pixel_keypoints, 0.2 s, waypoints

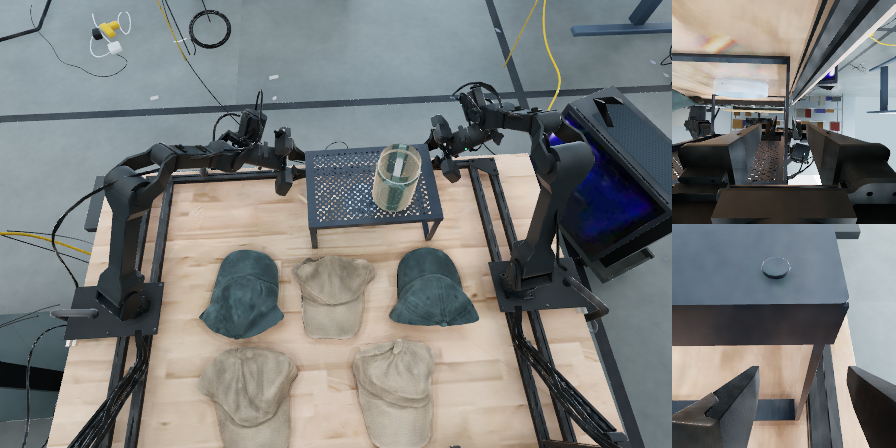R 232 -176 1059, -77 32 55, -6 -90 43, 44. L -73 -154 1043, 89 14 42, -8 -88 47, 45. Camera 940, 0 -44 -90

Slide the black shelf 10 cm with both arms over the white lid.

R628375499588420498584388501 L428399498471397500472430497
